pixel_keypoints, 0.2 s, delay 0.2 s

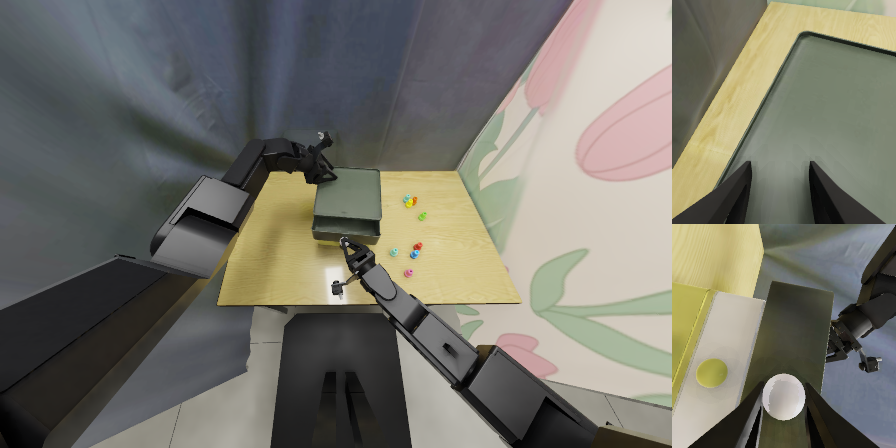R 27 56 535, -55 -66 51, -17 -51 -84, 28. L -13 -166 608, 74 11 66, 29 84 -46, 40. Base. Camera 672, 0 -49 -87

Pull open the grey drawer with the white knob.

R537604459510550443508547485 L465409508499439507493419508 B500500500
